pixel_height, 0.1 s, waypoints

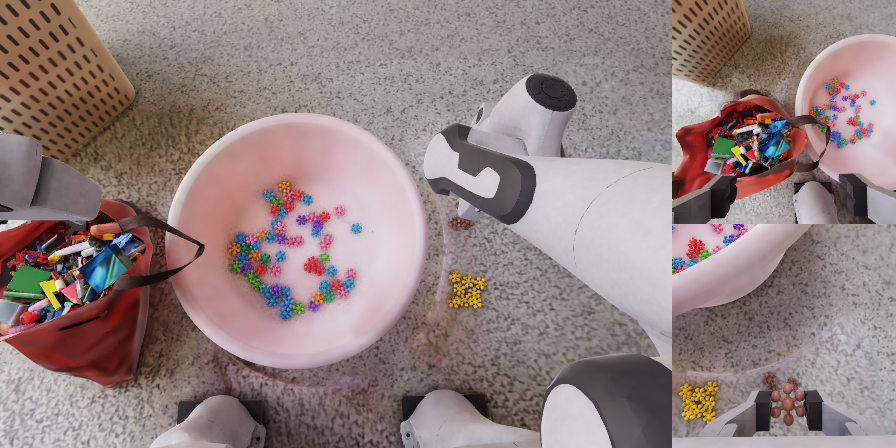R 256 709 294, -8 100 -2, 23 4 97, 24. L -354 430 133, -2 100 -1, 100 2 1, 77. Camera 871, 0 96 27, 100 0 0

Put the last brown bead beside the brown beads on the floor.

R456195072499501503495 L035216442500500500501
